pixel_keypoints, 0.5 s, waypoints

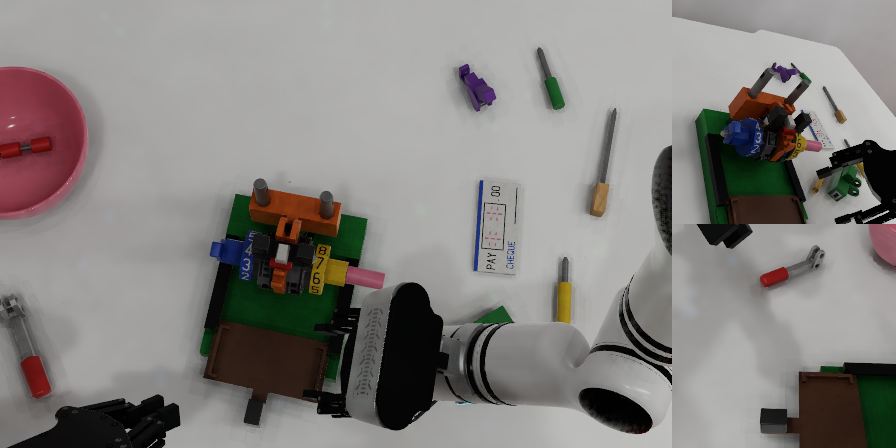R -9 118 961, -61 9 79, 17 -96 24, 53. L -136 146 860, 73 -25 63, 68 22 -70, 15. Camera 1035, 0 -30 -95

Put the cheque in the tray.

R593675495527731517483623480 L183866500336792502313772498
